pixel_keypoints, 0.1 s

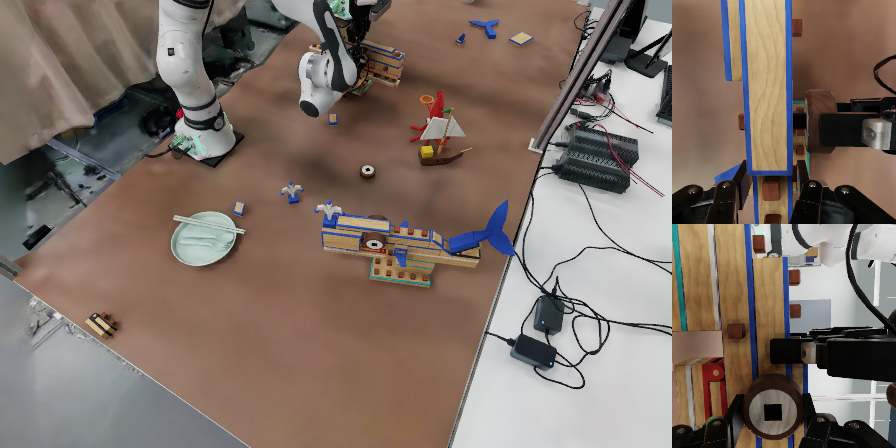R 97 -596 1315, 51 -69 51, 0 -59 -81, 51. L 82 -650 1342, 1 57 82, -52 70 -48, 41. Camera 901, -1 -57 -82

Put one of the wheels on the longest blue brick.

R511275503527257490529244515 L524183500517241498528228502
